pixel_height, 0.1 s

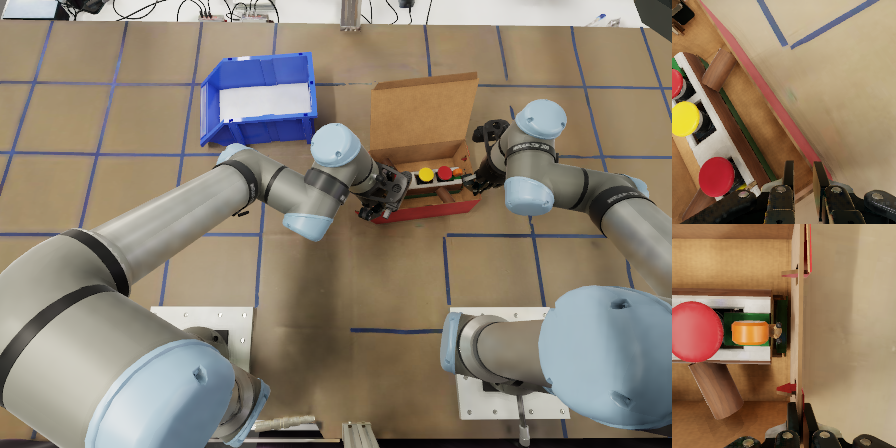R 365 866 374, 0 100 -1, 99 0 14, 6. L 129 823 320, 42 91 1, -44 21 -87, 16. Camera 959, 1 95 31, 100 -1 0

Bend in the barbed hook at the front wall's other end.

R477190093500500500494 L382204136519546508501
